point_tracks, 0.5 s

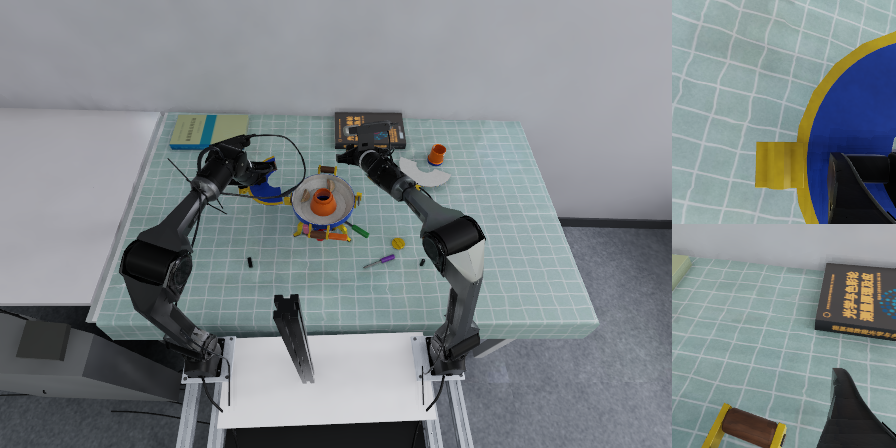R 54 -217 1019, -24 -43 87, 97 -17 18, 29. L -215 -120 957, 4 7 100, 96 -29 -2, 24. Camera 968, 2 -52 -85
0: (368.0, 159.4, 0.914)
1: (346.6, 149.4, 1.014)
2: (363.1, 147.1, 1.023)
10: (242.3, 169.4, 0.837)
11: (263.7, 176.9, 0.956)
12: (248.3, 181.6, 0.957)

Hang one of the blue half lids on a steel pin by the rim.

0: (375.8, 164.0, 0.917)
1: (347.5, 150.3, 1.002)
2: (362.9, 144.7, 1.013)
10: (258.9, 164.1, 0.838)
11: (282.2, 173.1, 0.952)
12: (275.3, 174.6, 0.956)
